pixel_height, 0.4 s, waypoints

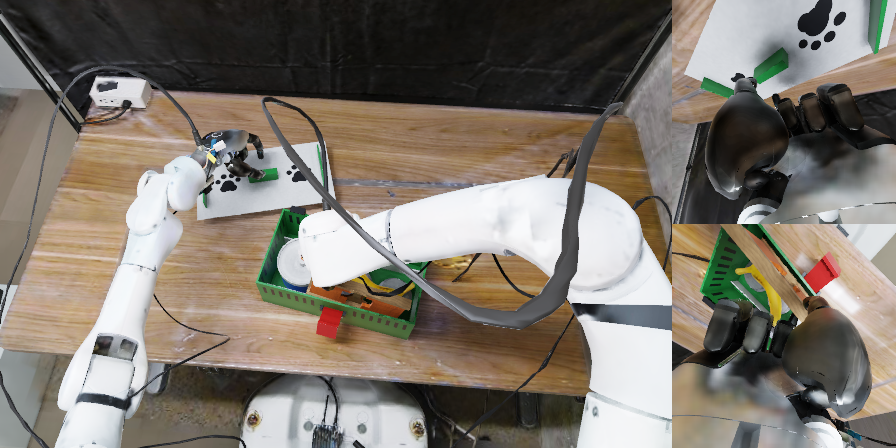R -9 873 330, 10 92 -39, -19 -36 -91, 18, tips -25 -148 237, -25 -176 239, -7 -144 142, 13 -146 137, 32 -150 128. L -174 934 634, 41 91 7, -16 0 99, 35, tips -35 146 232, -35 191 233, -12 153 144, 5 159 133, 24 162 123. Camera 1038, 0 89 46, 100 0 0

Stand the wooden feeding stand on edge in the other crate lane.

R329286152501500499482t500500500i500500500 L260165104500500500503i500500500
